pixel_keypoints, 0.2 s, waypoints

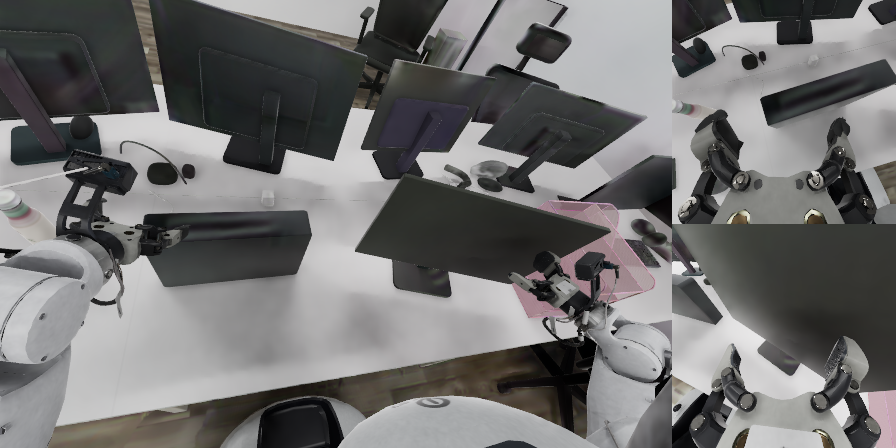R 454 94 695, -54 -63 55, 83 -30 47, 120. L -323 -6 489, -8 -36 93, 96 22 17, 120. Camera 807, 26 -54 -80

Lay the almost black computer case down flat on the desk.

L277527513365509512284467515
